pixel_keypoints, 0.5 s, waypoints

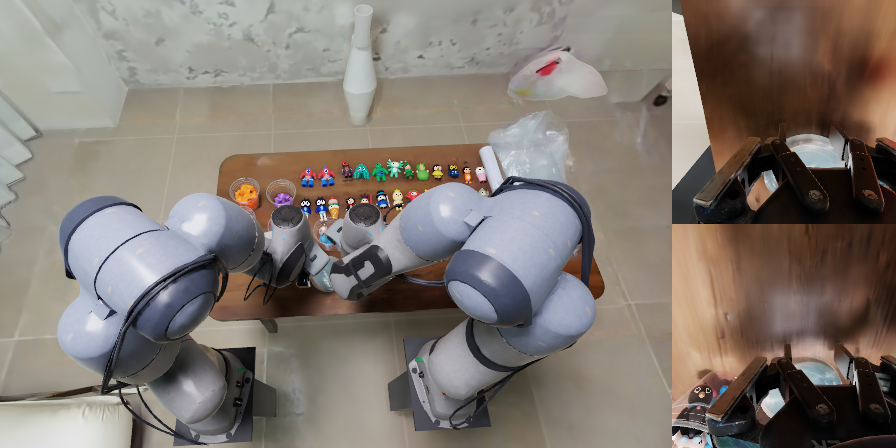R 46 146 1125, -4 49 87, 6 87 -49, 52. L -90 149 1128, 5 48 87, -6 -87 49, 52. Camera 1090, 0 -46 -89

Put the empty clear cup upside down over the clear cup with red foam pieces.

R517547511512554511514591507 L467550504471559502471589505
